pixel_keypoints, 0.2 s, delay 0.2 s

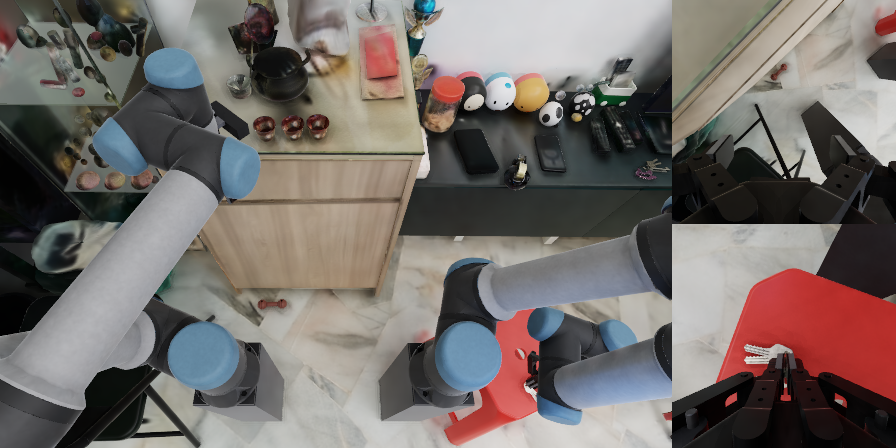R 519 415 1001, -22 63 75, -65 -67 37, 3. L -250 -78 808, -3 53 85, 74 58 -34, 85. Camera 1104, 2 -51 -86

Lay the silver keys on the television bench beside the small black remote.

R734707468704735473700728470 L368386500
